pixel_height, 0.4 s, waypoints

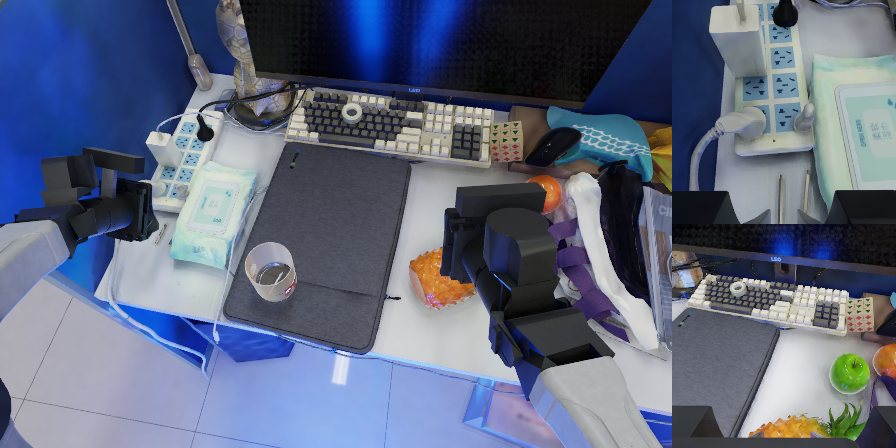R 170 577 279, -5 52 85, 100 0 6, 39. L -369 703 384, 16 76 63, 97 0 -24, 22. Camera 763, -2 88 48, 100 2 0

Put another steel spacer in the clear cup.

R461244186500499500501 L150230050499501499501
